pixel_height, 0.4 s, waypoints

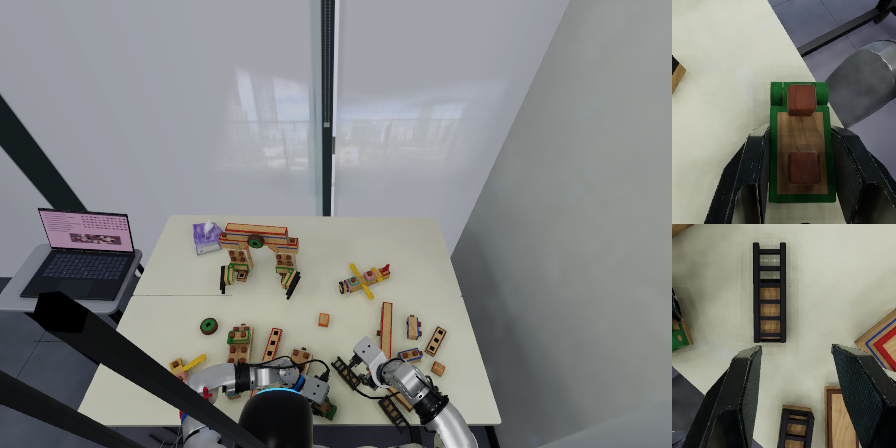R 104 898 303, -33 88 35, 72 0 69, 41. L -10 977 235, 64 70 -32, -44 -1 -90, 31. Camera 1000, 2 73 68, 100 -2 0

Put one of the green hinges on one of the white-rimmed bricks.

R367371102500500500501 L323408020501500501469
